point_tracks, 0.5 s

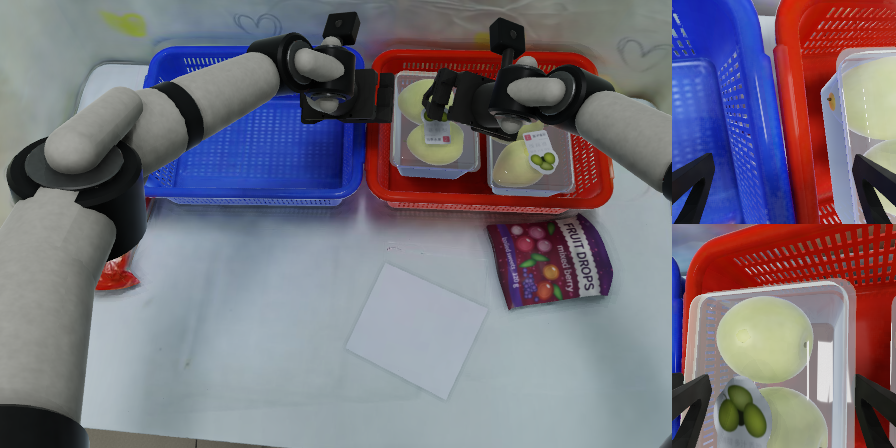R 174 -171 804, -32 -16 93, 92 19 35, 89. L 37 -174 822, 38 0 93, 92 6 -38, 89. Camera 826, -5 -38 -93
0: (503.9, 104.3, 0.692)
1: (422.2, 97.5, 0.785)
2: (485.3, 117.0, 0.823)
10: (329.3, 89.2, 0.710)
11: (395.6, 106.9, 0.801)
12: (327.2, 108.5, 0.842)

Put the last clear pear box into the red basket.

0: (499.2, 105.8, 0.695)
1: (417.5, 98.0, 0.787)
2: (480.5, 117.5, 0.826)
10: (336.0, 90.3, 0.711)
11: (401.8, 107.5, 0.801)
12: (332.3, 109.4, 0.842)
